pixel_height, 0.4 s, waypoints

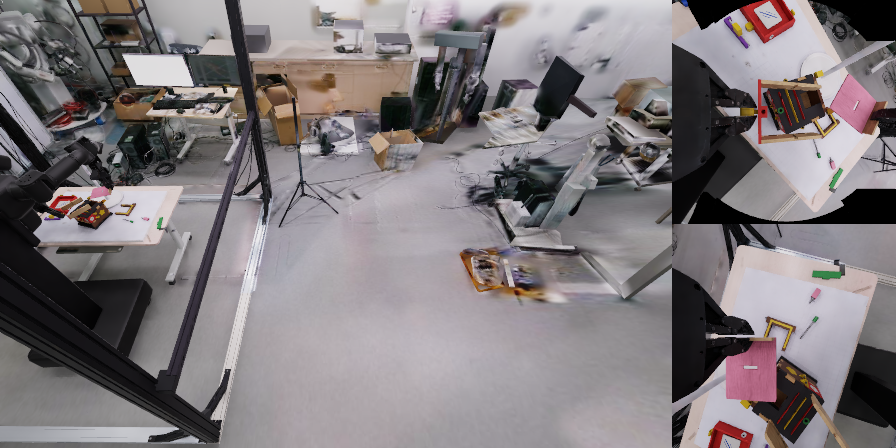R -1585 1514 1708, 1 100 -1, -95 1 -31, 6. L -1798 1534 1460, 24 92 31, 79 0 -61, 16. Camera 1713, 0 74 67, 100 0 0

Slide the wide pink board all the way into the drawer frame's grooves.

R109189191500465500494 L062216179500500500484
